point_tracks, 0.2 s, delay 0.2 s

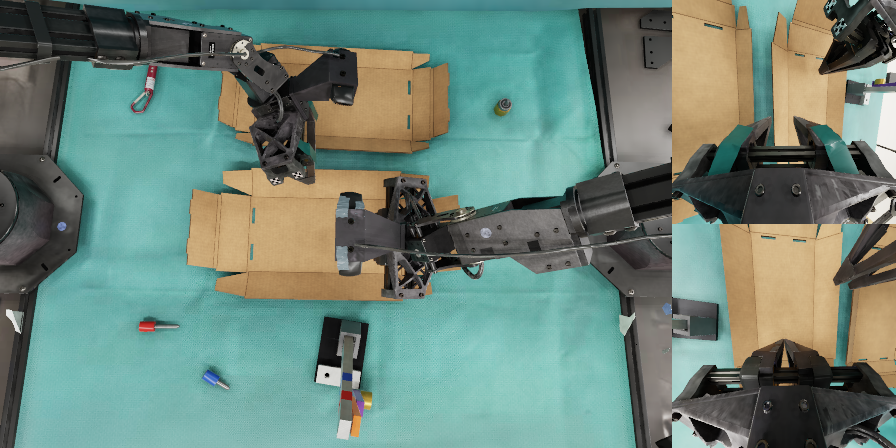R 56 21 656, -39 4 92, 3 -100 5, 0. L -37 -86 654, 38 51 77, 1 83 -55, 37. Camera 684, 2 -20 -98
0: (421.7, 237.8, 0.546)
1: (374.7, 245.6, 0.656)
2: (375.0, 231.7, 0.657)
10: (269.3, 104.6, 0.561)
11: (309.9, 179.7, 0.638)
12: (310.8, 149.3, 0.670)

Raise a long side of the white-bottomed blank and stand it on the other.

0: (421.9, 240.3, 0.537)
1: (372.3, 248.0, 0.646)
2: (372.6, 233.8, 0.647)
10: (271.5, 97.4, 0.552)
11: (314.6, 173.5, 0.628)
12: (315.8, 143.6, 0.659)
